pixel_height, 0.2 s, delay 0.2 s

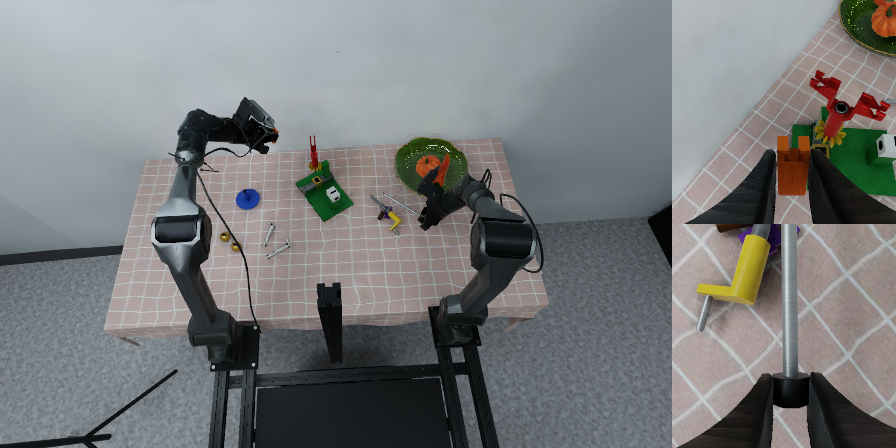R 247 944 512, -28 94 17, 60 3 80, 18. L -188 742 658, 60 64 47, 62 0 -79, 16. Camera 1011, -2 89 46, 100 2 0

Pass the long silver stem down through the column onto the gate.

R426215074500501500482 L271135269500500500484
